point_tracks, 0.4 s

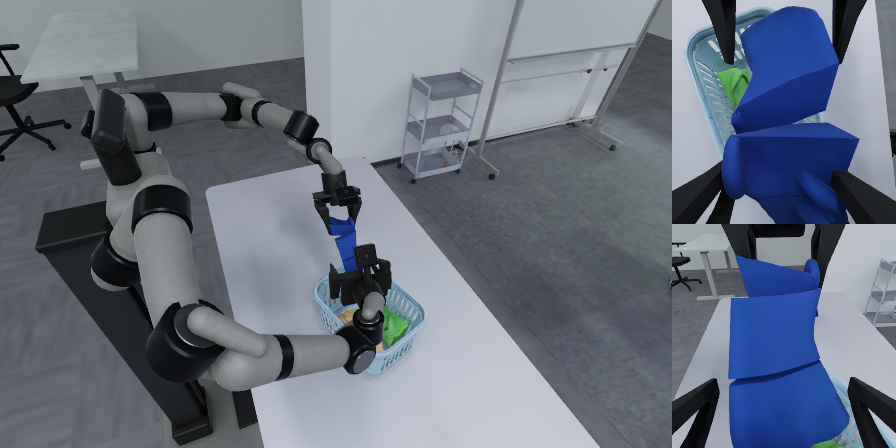R 36 92 863, -28 -49 82, 96 -18 21, 90. L 12 9 907, 14 96 24, -96 19 -21, 54. Camera 974, 1 -73 -68
0: (370.4, 299.1, 0.764)
1: (328.4, 269.4, 0.851)
2: (374.4, 259.5, 0.874)
10: (334.0, 178.2, 0.877)
11: (326.1, 231.0, 0.899)
12: (355.7, 225.0, 0.915)

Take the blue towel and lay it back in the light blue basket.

0: (367.2, 293.1, 0.777)
1: (326.0, 265.2, 0.865)
2: (371.3, 255.0, 0.889)
10: (333.9, 178.3, 0.877)
11: (334.3, 229.4, 0.903)
12: (347.6, 226.7, 0.910)
